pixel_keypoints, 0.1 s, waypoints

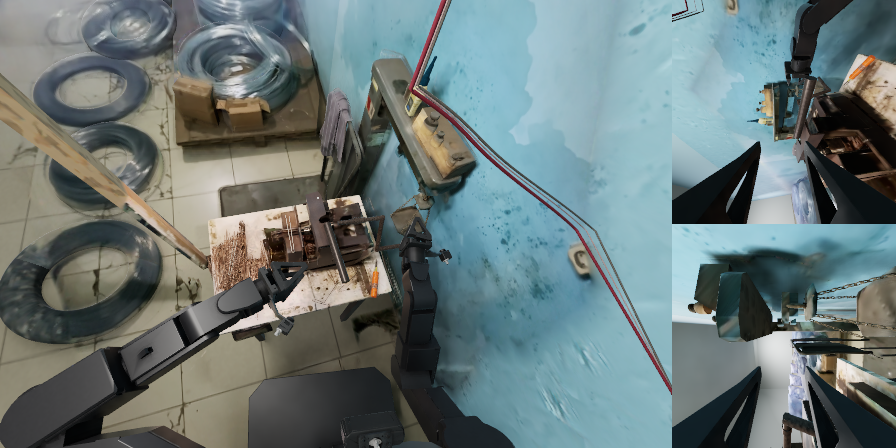R 238 2 907, 12 -86 49, -12 48 87, 49. L -81 108 684, 81 -37 46, -23 52 82, 49. Base. Camera 982, 12 -45 -88

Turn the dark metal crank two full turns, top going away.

R578561506582498503573516511 L416609499463580505467560497 B500500500
